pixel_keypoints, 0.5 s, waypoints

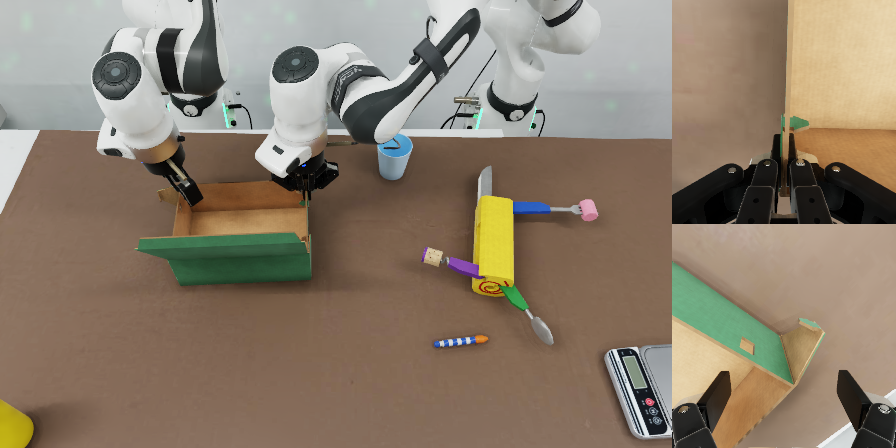R -306 -70 1041, -1 41 91, -68 -67 30, 86. L -59 -62 1063, 0 50 86, -100 7 -4, 6. Camera 896, 0 -59 -81

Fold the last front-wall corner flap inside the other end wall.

R334415522365484522335437518 L468401500466455500476454500
